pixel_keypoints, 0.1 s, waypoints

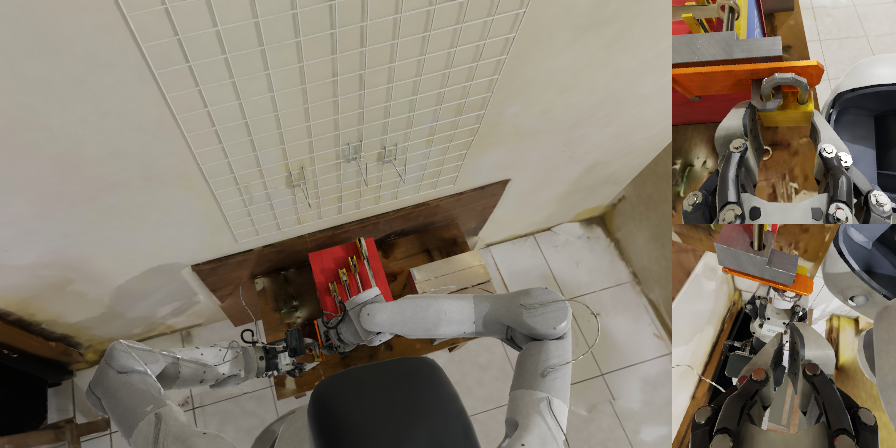R -20 287 1211, -37 41 83, 47 86 -21, 3. L -56 343 1317, 89 0 46, 21 89 -41, 43. Camera 1481, -1 -41 -91

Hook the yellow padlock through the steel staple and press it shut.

R515656492495669492497678493 L435703502478701509478689496
